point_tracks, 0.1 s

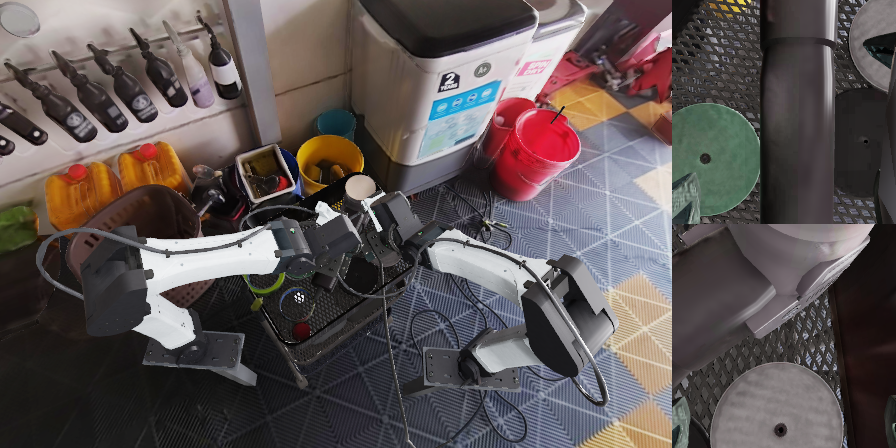R 108 17 881, -18 -11 98, 86 -50 10, 97. L -23 64 814, 17 4 98, 93 31 -18, 83. Camera 861, 2 -48 -88
0: (397.3, 238.0, 0.764)
1: (359.7, 243.0, 0.875)
2: (400.3, 218.8, 0.887)
10: (313.2, 255.3, 0.696)
11: (347.2, 260.2, 0.805)
12: (304.9, 245.2, 0.823)

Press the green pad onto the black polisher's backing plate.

0: (401.8, 231.1, 0.726)
1: (360.8, 239.4, 0.835)
2: (402.7, 213.3, 0.851)
10: (286.6, 247.4, 0.651)
11: (324.3, 256.2, 0.762)
12: (279.9, 239.3, 0.778)
